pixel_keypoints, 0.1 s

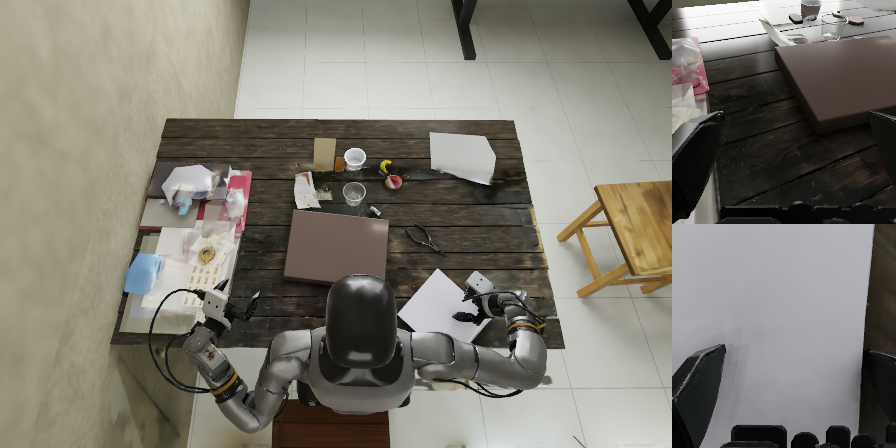R 348 223 1094, -46 23 86, 68 -54 50, 81. L -229 157 976, 38 -65 66, 92 33 -21, 82. Camera 1091, 1 -46 -89

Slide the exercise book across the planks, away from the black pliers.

R664618498618641497638602500 L377657500
